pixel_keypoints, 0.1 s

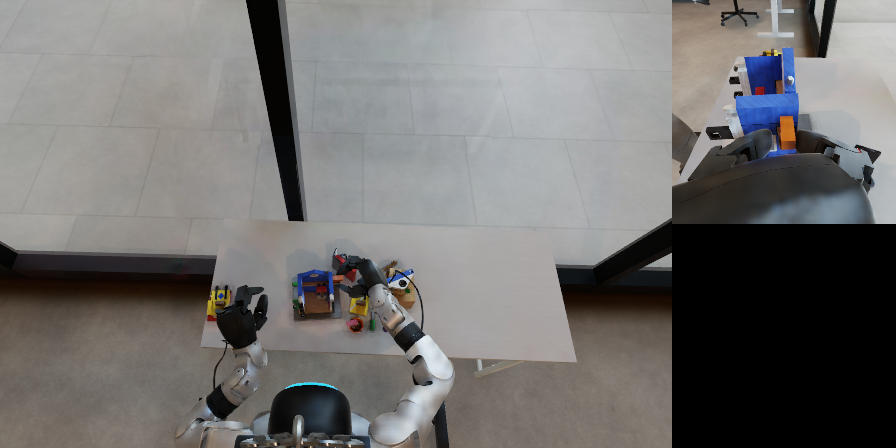R 12 145 1038, -89 23 40, -2 -89 46, 20, tips -20 74 128, -20 99 122, -51 43 53. L -170 158 917, 44 -62 65, -33 -79 -52, 15, tips 19 70 124, 14 86 122, 47 33 51. Camera 1110, 2 -45 -89

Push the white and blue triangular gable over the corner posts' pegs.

R554566492511592490509566494t500500500 L394666500422594498430613502t500500500i500500500
